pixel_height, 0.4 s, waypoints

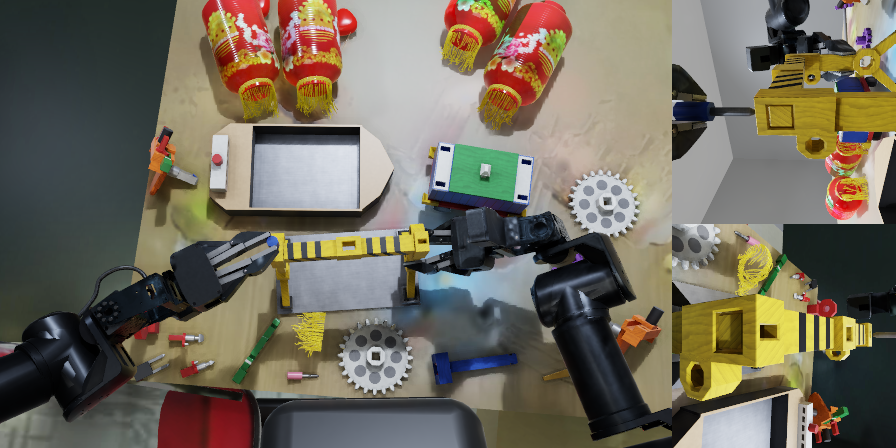R 123 1048 208, -87 49 -6, -6 0 100, 26. L -97 896 188, 90 -1 44, -44 -1 90, 15. Camera 1162, 0 97 24, 100 0 0

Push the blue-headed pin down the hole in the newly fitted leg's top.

R412254113500500501474 L265247259500500500485
